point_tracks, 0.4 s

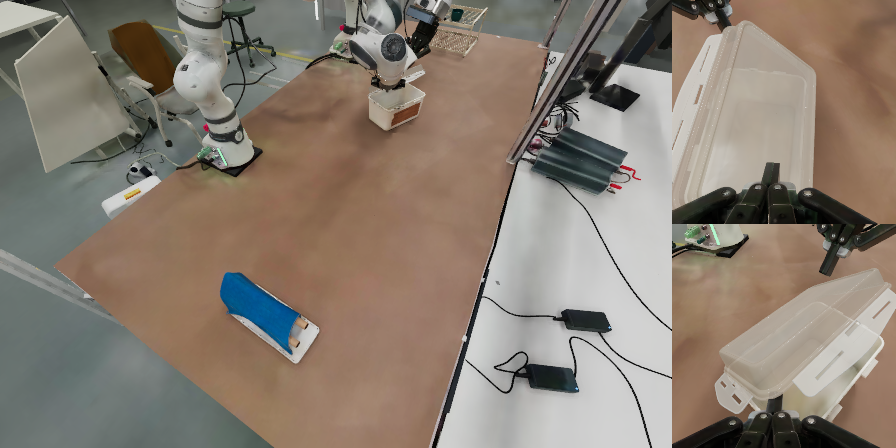R 204 -534 1111, 15 -15 98, 98 13 -13, 1. L 303 -681 1192, -44 75 49, -64 -64 42, 0. Camera 773, -3 -59 -81
0: (388.8, 77.9, 0.993)
1: (385.0, 88.5, 1.112)
2: (390.3, 88.9, 1.109)
10: (424.4, 32.4, 1.133)
11: (405.9, 62.3, 1.196)
12: (409.4, 64.2, 1.188)

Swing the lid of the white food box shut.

0: (390.9, 96.0, 1.021)
1: (387.2, 103.3, 1.138)
2: (392.3, 103.7, 1.136)
10: (428.0, 41.6, 1.128)
11: (409.9, 71.5, 1.196)
12: (413.2, 73.3, 1.186)
